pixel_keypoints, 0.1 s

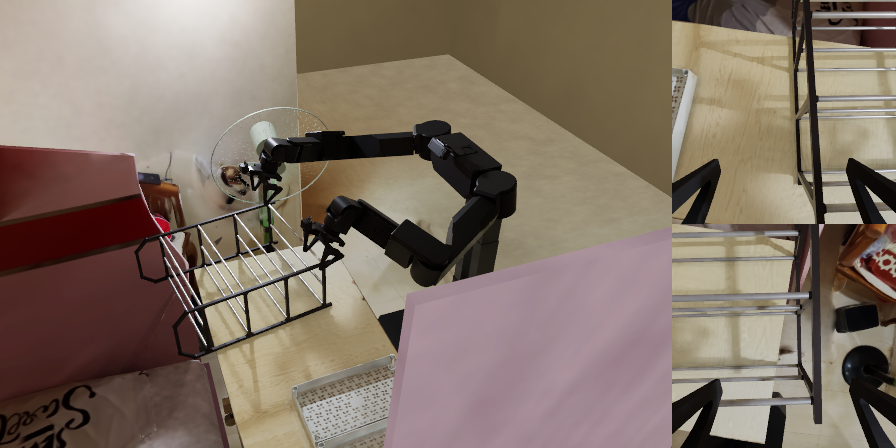R -258 -101 2063, -33 87 36, -49 -49 72, 99. L -64 98 1771, -51 83 22, -49 -49 72, 99. Base. Camera 1331, 0 -83 -56

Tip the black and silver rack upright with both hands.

R435409500432468500418444500 L499499500 B510497501
